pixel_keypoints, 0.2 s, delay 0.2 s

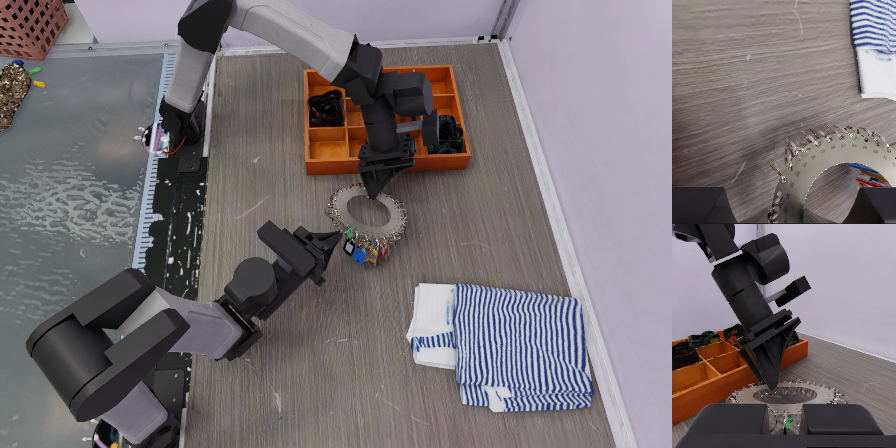R 1 24 809, 67 -65 35, 74 60 -31, 1. L 72 -70 899, 26 80 55, -19 60 -78, 27. Camera 832, 0 -45 -89

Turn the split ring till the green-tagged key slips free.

R453586488498508481504515483 L521370510533456523534448499
